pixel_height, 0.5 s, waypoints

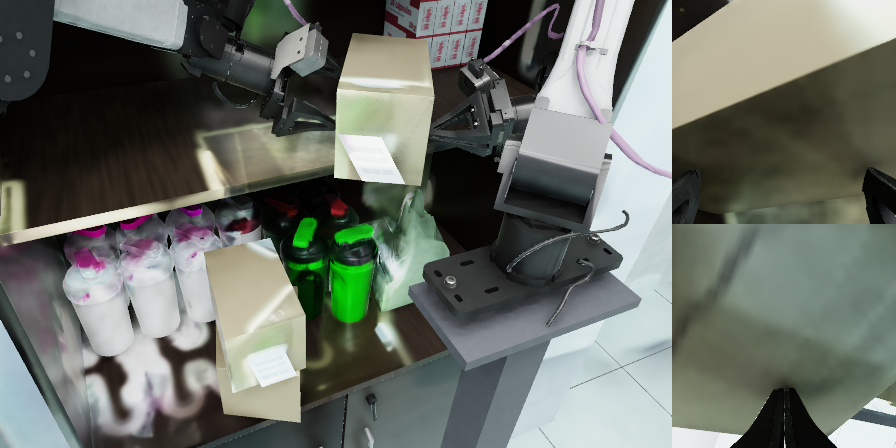R 142 334 636, -98 20 0, 18 86 47, 0. L 5 315 693, 92 38 11, -10 48 -87, 85. Camera 830, 2 61 79, 100 -3 0

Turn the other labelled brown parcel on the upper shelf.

R448154451511516492500 L321100506509484525499
